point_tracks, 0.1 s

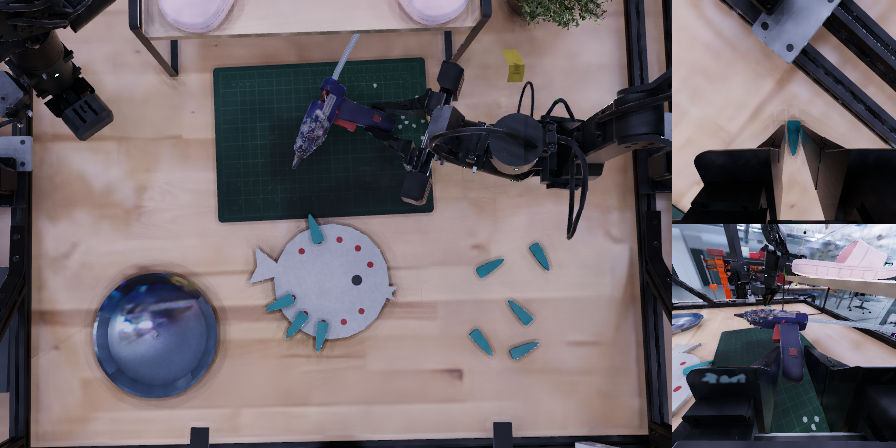R 53 -133 777, -93 -29 24, 31 -95 3, 26. L -368 -170 832, -18 22 96, -67 -74 5, 14. Camera 844, 0 -6 -100
0: (468.8, 144.8, 0.748)
1: (371.7, 137.3, 0.776)
2: (382.5, 103.5, 0.777)
10: (42.8, 57.4, 0.717)
11: (59.4, 90.7, 0.833)
12: (75.7, 109.1, 0.831)

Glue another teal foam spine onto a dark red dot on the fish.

0: (468.9, 144.8, 0.748)
1: (374.8, 127.7, 0.777)
2: (379.5, 112.9, 0.777)
10: (38.1, 54.1, 0.706)
11: (56.6, 90.1, 0.821)
12: (70.4, 105.8, 0.820)
